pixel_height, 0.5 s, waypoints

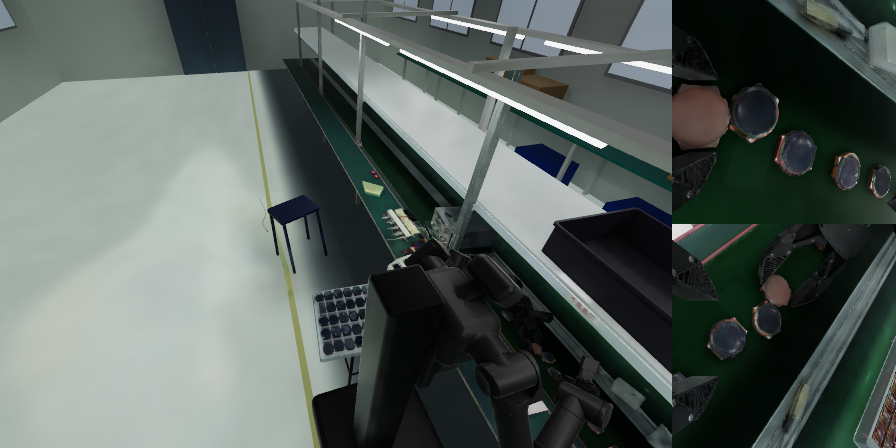R 914 1253 572, 36 70 61, 86 0 -51, 70. L 914 1339 745, 38 75 -54, -82 0 -58, 67. Camera 1350, 0 63 78, 100 0 0

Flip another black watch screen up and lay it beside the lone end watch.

R566378097500500500501 L535348010500500501448
